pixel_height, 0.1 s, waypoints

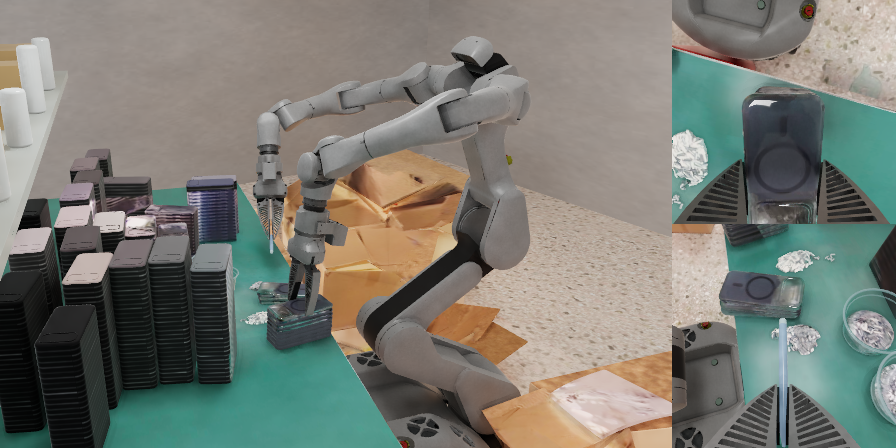R -191 739 1928, 4 87 -50, -100 0 -8, 7. L -85 761 1526, -15 99 -9, 54 0 -84, 72. Camera 855, 0 34 94, 100 0 0

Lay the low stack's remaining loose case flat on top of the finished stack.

R271236116499505501493 L301303095500500500524
